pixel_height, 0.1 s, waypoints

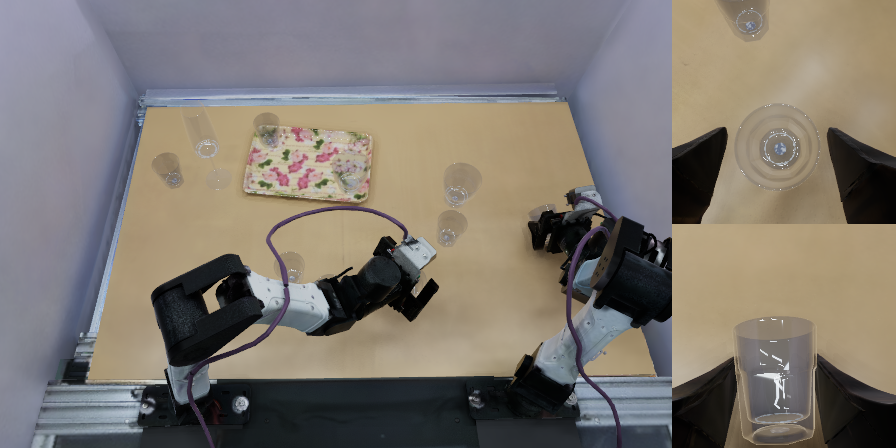R 455 939 538, -15 32 94, 99 -2 17, 58. L 144 901 387, 70 43 57, 63 0 -78, 83. Camera 972, -1 87 49, 100 1 0

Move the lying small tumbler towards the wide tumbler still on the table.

R544223026498500502494 L413278066500500500501
